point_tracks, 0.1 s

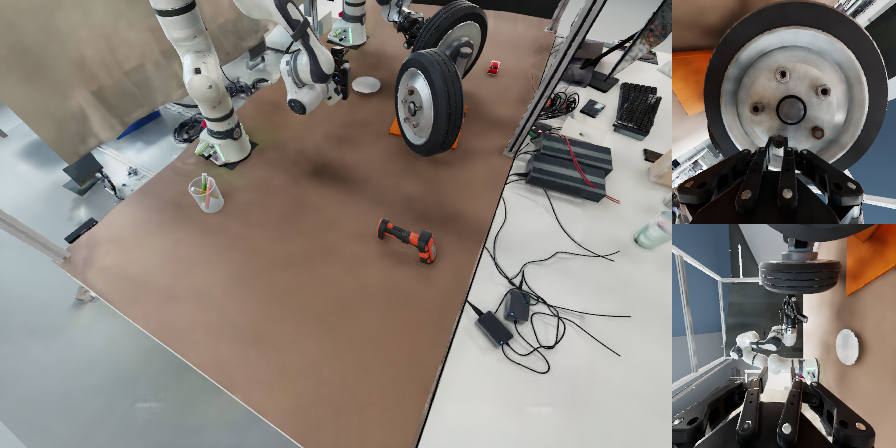R 36 -641 1158, 47 -74 49, 2 56 83, 40. L 394 -781 1281, 42 74 -52, 72 -62 -31, 20. Camera 863, -2 -56 -83
0: (330.4, 72.1, 1.100)
1: (345.4, 48.5, 1.133)
2: (345.3, 64.4, 1.183)
10: (413.4, 28.0, 1.343)
11: (432.9, 35.7, 1.275)
12: (425.2, 43.3, 1.287)

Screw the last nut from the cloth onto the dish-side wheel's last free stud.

0: (330.3, 72.1, 1.100)
1: (345.4, 48.4, 1.133)
2: (345.3, 64.5, 1.183)
10: (413.7, 28.8, 1.342)
11: (430.7, 37.7, 1.273)
12: (428.3, 42.8, 1.287)
